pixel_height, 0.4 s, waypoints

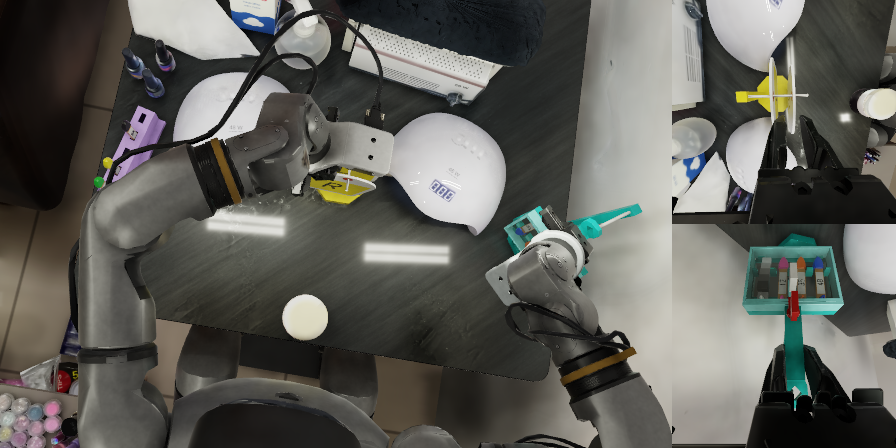R 382 682 78, 64 70 33, -54 10 84, 18. L 71 707 165, 33 94 -5, -15 0 -99, 15. Camera 859, 11 99 13, 99 -11 0

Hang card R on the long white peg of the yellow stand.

R575237177500500500482 L322170172499498496505
